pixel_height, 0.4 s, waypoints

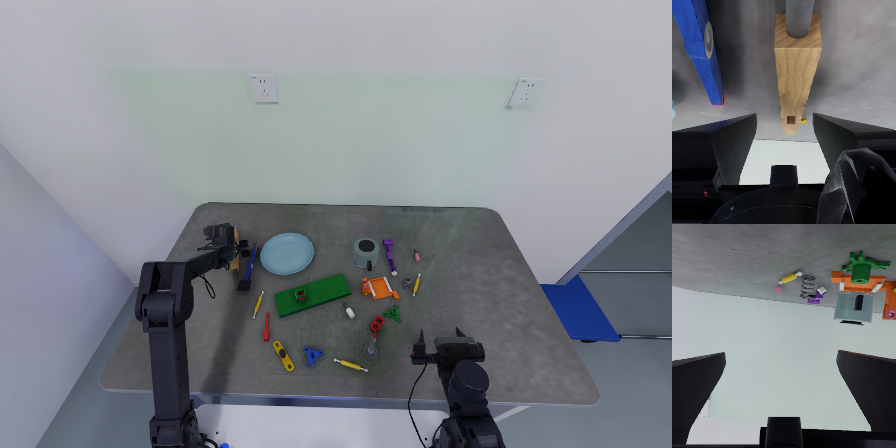R 275 725 310, 6 29 95, -99 12 3, 88. L -379 806 660, -16 71 69, -97 1 -24, 49. Camera 849, 0 71 70, 100 0 0

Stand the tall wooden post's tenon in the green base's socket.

L235251035499499500499
